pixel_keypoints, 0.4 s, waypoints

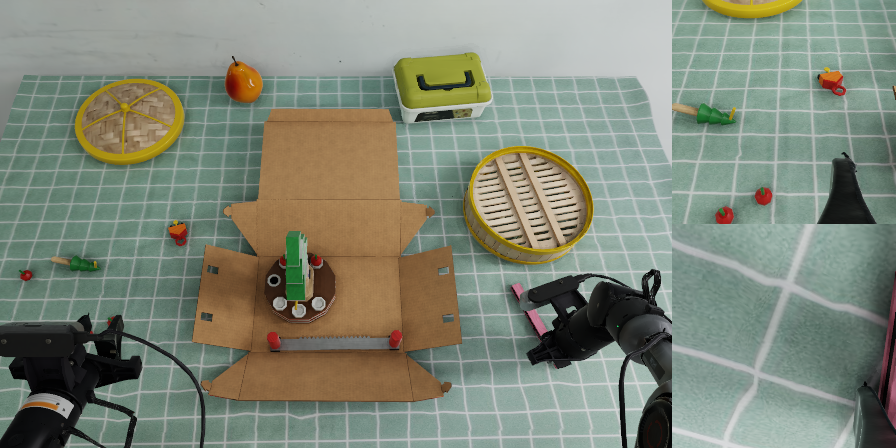R 357 210 840, 0 48 88, 94 -31 17, 21. L -304 131 664, 0 -50 86, 100 0 1, 35. Camera 851, 0 -47 -88

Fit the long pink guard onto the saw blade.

R753655483715692488726685483 L223763500289652500243652500
